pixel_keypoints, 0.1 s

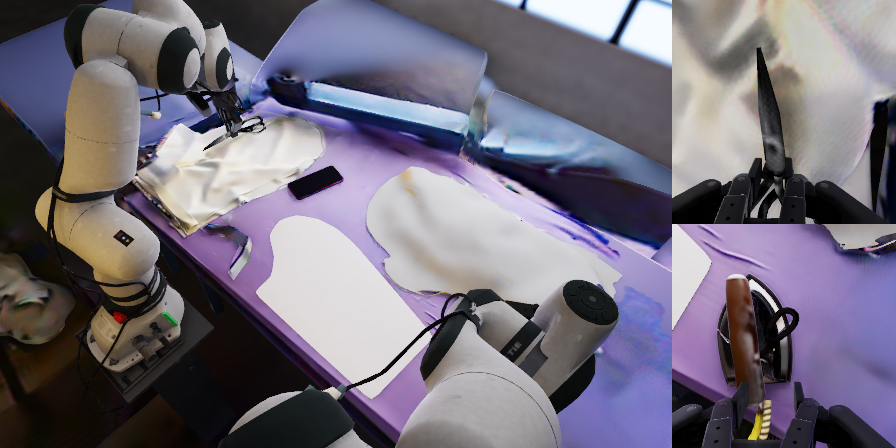R 318 308 867, 0 60 80, 98 15 -12, 46. L -321 -287 1456, 0 61 79, -60 -63 49, 25. Camera 1060, 0 -60 -80

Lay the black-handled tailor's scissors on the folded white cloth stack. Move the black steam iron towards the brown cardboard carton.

R685711501644741500685750501 L389320514394364509398369517
